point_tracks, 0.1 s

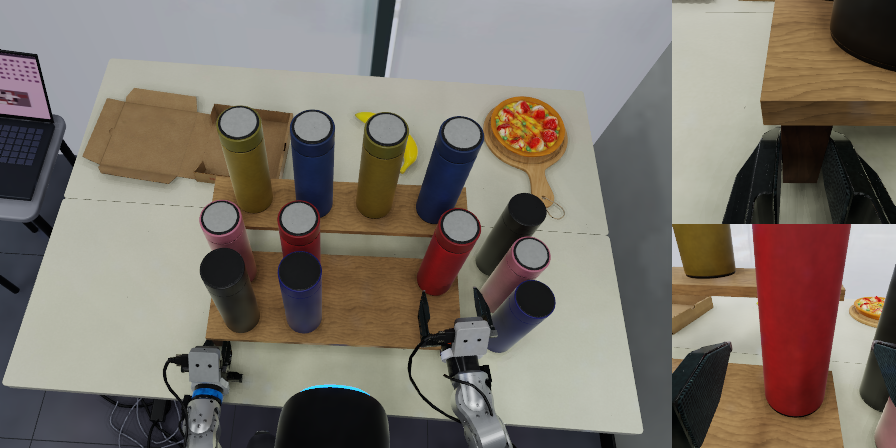R 188 118 910, -8 -89 46, 100 -6 5, 81. L -213 207 1015, 3 -73 68, 100 4 0, 20. Camera 1029, 2 -45 -89
0: (463.7, 369.2, 0.856)
1: (419.8, 297.8, 0.908)
2: (480.6, 293.6, 0.913)
10: (207.4, 399.0, 0.933)
11: (230.6, 337.5, 1.015)
12: (208.8, 336.6, 1.015)

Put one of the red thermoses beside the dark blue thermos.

0: (464.1, 368.2, 0.856)
1: (419.9, 296.9, 0.908)
2: (481.0, 292.6, 0.913)
10: (207.4, 399.1, 0.933)
11: (225.2, 337.3, 1.015)
12: (214.3, 336.8, 1.015)
